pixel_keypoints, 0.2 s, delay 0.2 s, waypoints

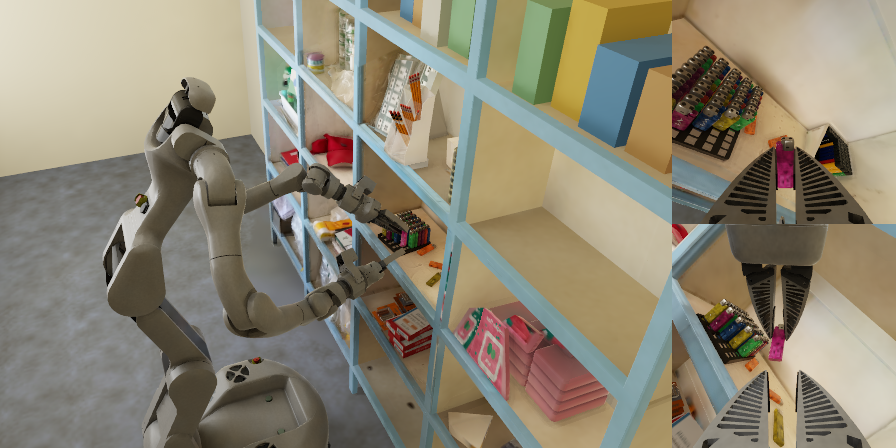R 194 97 1926, 71 -38 59, 47 -38 -80, 37. L 217 19 1986, 83 48 28, 44 -27 -85, 22. Base. Camera 1269, 0 -83 -56

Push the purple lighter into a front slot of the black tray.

R535566506557550506568542501 L531480504563503508558506503 B499500500
